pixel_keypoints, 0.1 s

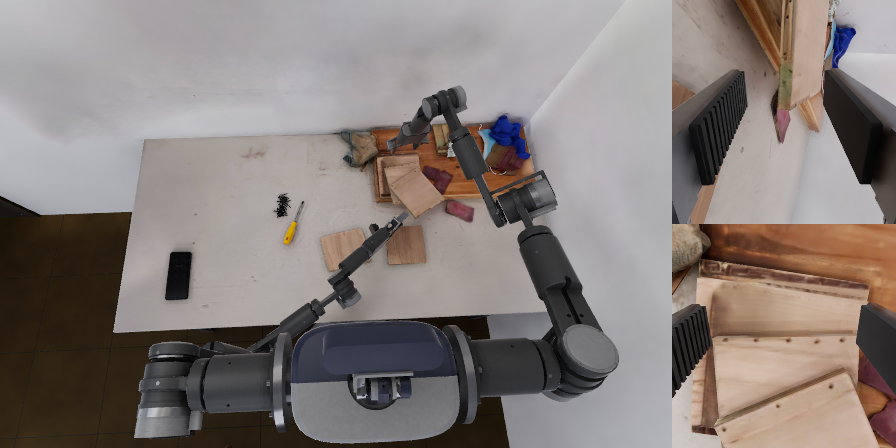R 235 -263 1303, -3 12 99, 98 -18 5, 73. L 225 -14 1271, 67 -51 54, 23 -55 -80, 43. Camera 1284, -1 -33 -94

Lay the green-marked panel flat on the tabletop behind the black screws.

R574371501553393501581385501 L548514508573478505565496511
